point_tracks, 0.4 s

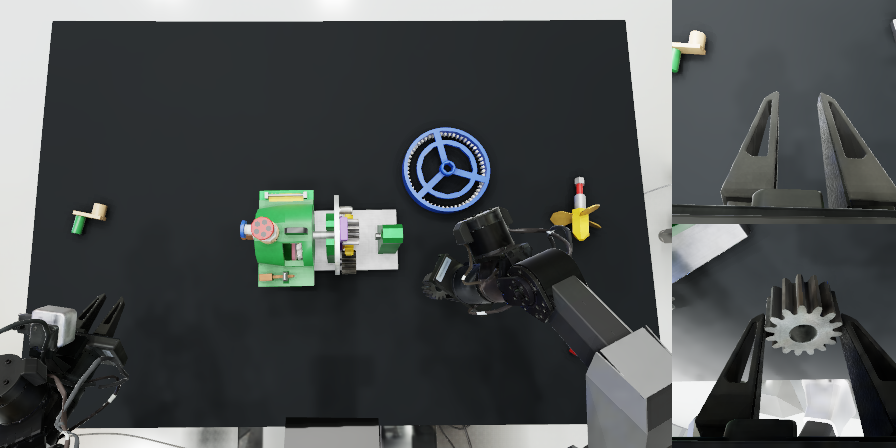R 174 108 749, -32 19 93, 82 55 17, 42. L -335 118 654, 13 -69 72, 99 15 -3, 21. Camera 853, 0 -14 -99
0: (483.2, 283.3, 0.638)
1: (424.2, 278.1, 0.744)
2: (452.5, 297.3, 0.754)
10: (63.9, 380.1, 0.568)
11: (123.5, 306.1, 0.653)
12: (96.2, 301.7, 0.654)

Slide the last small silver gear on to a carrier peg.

0: (494.5, 269.7, 0.619)
1: (427.0, 268.4, 0.713)
2: (435.0, 273.6, 0.722)
10: (63.9, 380.1, 0.568)
11: (123.5, 306.1, 0.653)
12: (96.3, 301.6, 0.654)
